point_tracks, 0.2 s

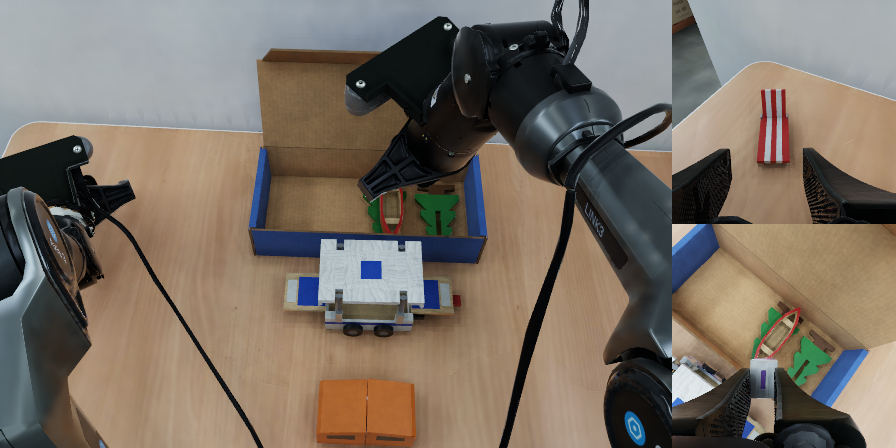R 79 -61 629, -16 19 97, 81 -54 24, 17. L -331 -34 750, -37 -32 87, 90 -37 25, 47. Camera 655, 0 -56 -83
0: (455.9, 122.2, 0.513)
1: (400.1, 173.2, 0.624)
2: (428.7, 154.0, 0.633)
10: (57.9, 227.9, 0.646)
11: (87.0, 185.9, 0.759)
12: (30.6, 205.8, 0.742)

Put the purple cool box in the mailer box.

0: (431.8, 97.8, 0.532)
1: (395.3, 133.6, 0.650)
2: (414.2, 132.0, 0.651)
10: (57.9, 227.9, 0.646)
11: (86.7, 186.1, 0.759)
12: (31.0, 205.8, 0.742)
